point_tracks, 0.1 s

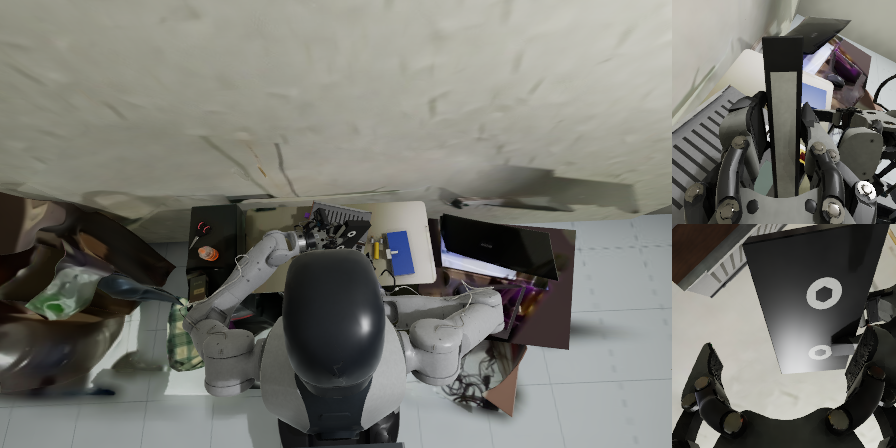R 70 105 1159, -34 -79 52, -78 -7 -62, 120. L 27 35 1114, 93 -19 32, 34 79 -52, 27. Camera 1280, -2 -31 -95
0: (367.0, 280.3, 1.097)
1: (367.9, 252.3, 1.202)
2: (340.2, 251.7, 1.116)
10: (311.6, 240.5, 1.076)
11: (345.8, 239.1, 1.102)
12: (341.2, 228.5, 1.126)

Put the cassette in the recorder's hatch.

0: (373.4, 279.2, 1.097)
1: (373.8, 251.7, 1.204)
2: (346.7, 250.4, 1.115)
10: (311.0, 241.8, 1.071)
11: (343.8, 237.1, 1.106)
12: (341.8, 232.5, 1.116)
